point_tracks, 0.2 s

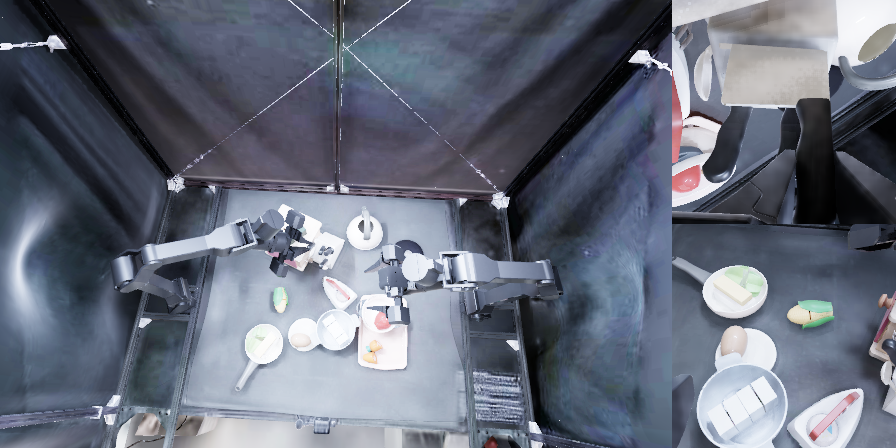R 84 159 938, -79 25 56, -3 -93 37, 85. L -82 65 1120, 75 14 64, 33 -93 -18, 12. Camera 1245, 0 -39 -92
0: (414.6, 280.9, 0.871)
1: (371.7, 311.0, 0.918)
2: (368.9, 268.3, 0.958)
10: (272.6, 241.5, 1.043)
11: (309.7, 241.2, 1.117)
12: (306.2, 251.2, 1.123)

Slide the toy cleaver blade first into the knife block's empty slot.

0: (414.6, 280.9, 0.870)
1: (371.7, 311.0, 0.918)
2: (369.0, 268.4, 0.957)
10: (273.7, 241.1, 1.050)
11: (309.8, 242.6, 1.125)
12: (307.6, 248.8, 1.129)
